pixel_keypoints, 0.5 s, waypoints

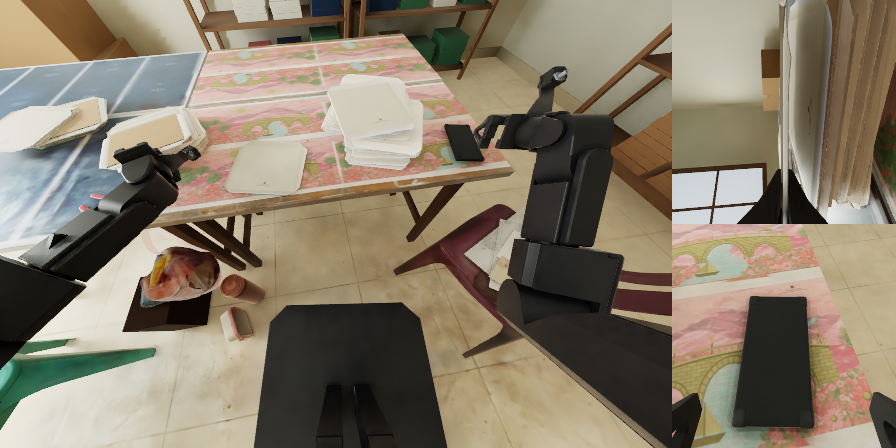R 404 -229 468, 4 -45 89, 100 2 -3, 99. L -473 -184 476, -56 -66 51, 8 56 82, 2. Base. Camera 405, -1 -48 -88

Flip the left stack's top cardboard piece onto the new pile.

R707364499636363500687363501 L289392360293362377288353387 B500500500
